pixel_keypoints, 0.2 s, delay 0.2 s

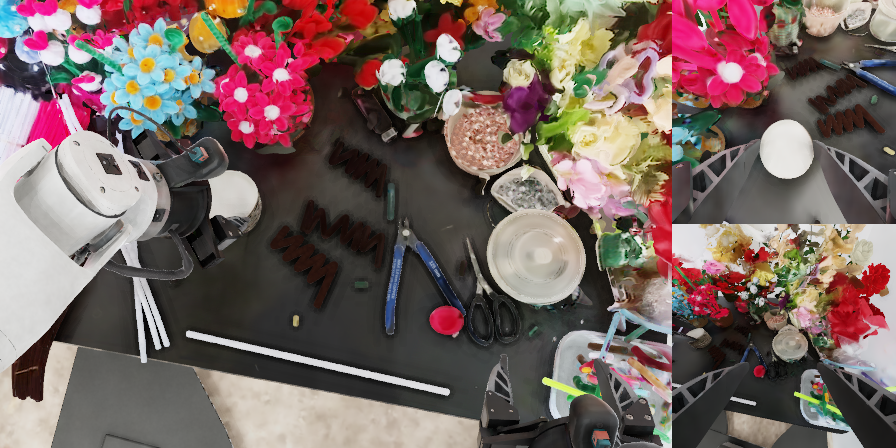R 188 131 886, 0 -62 79, 100 4 4, 82. L -118 -28 1050, 43 -2 90, 50 84 -22, 58. Camera 1059, 0 -26 -97

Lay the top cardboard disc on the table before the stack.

L319452481404499483371410482
